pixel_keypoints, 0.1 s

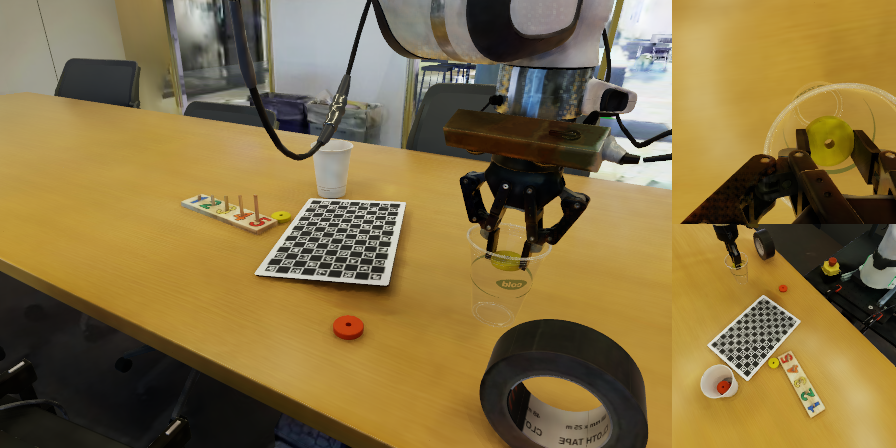R 211 36 528, 0 90 43, -79 -26 55, 37. Camera 352, 1 -90 -43

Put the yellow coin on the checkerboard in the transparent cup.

R687408500676553521659546482
